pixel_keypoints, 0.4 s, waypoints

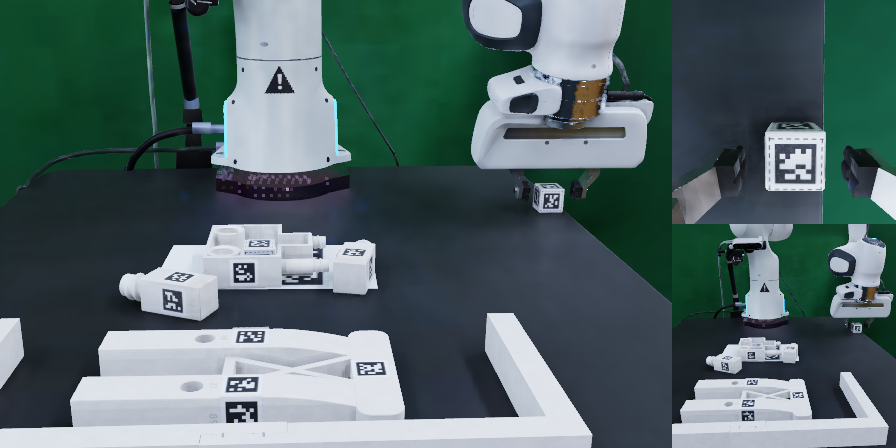R 263 -44 989, -1 85 52, 100 -1 5, 55. Camera 277, 0 -96 -29

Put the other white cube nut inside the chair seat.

R729307501705444502721445499
